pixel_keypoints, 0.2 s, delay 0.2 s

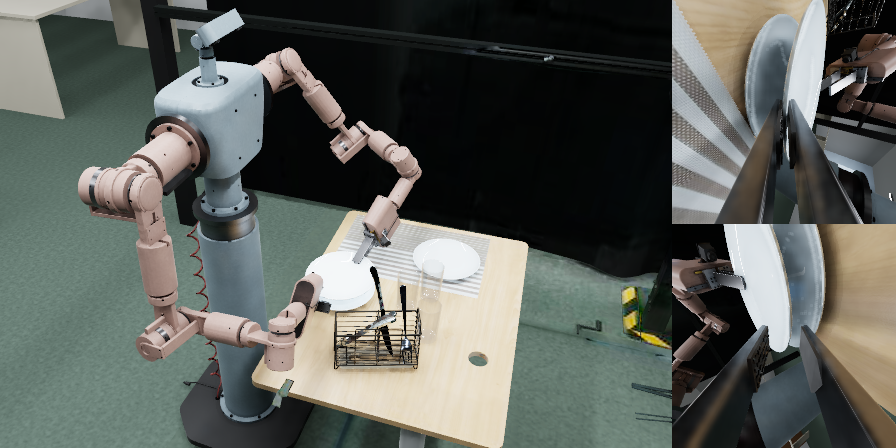R -53 187 1606, 20 -10 98, -30 94 15, 29. L 66 104 1739, -52 80 -29, -30 -49 -82, 3. Camera 1123, 0 -83 -56

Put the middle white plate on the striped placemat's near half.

R466616491481586491475616492 L545497499524544502525548498
